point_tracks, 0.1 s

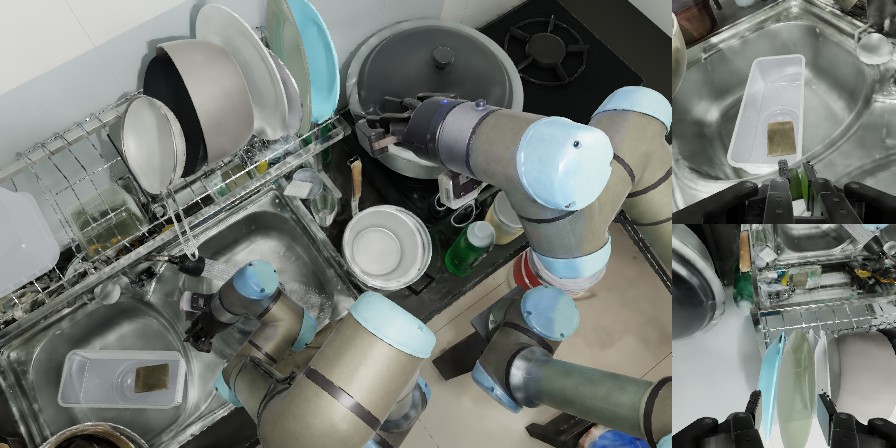R 54 -149 700, -50 -32 80, -83 45 -34, 48. L -329 253 1178, -60 48 64, -7 -83 55, 13. Camera 1264, 0 -36 -93
0: (434.0, 129.2, 0.604)
1: (395.6, 104.2, 0.711)
2: (355.2, 123.4, 0.688)
10: (215.4, 316.1, 1.102)
11: (192.0, 328.5, 1.187)
12: (190.7, 342.3, 1.169)

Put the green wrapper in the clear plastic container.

0: (434.0, 129.0, 0.604)
1: (395.5, 104.3, 0.711)
2: (355.4, 123.3, 0.688)
10: (194.5, 347.0, 1.103)
11: (176.3, 368.1, 1.182)
12: (177.1, 376.3, 1.170)
